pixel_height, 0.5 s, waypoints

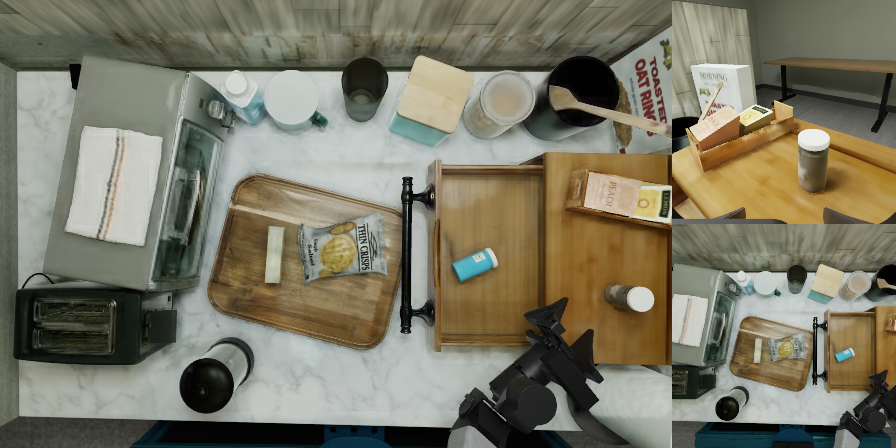R 405 851 -133, 78 7 62, 62 4 -78, 68. Camera 1059, -1 100 4, 100 1 0

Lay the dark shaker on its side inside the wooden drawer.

R592322196504496488502
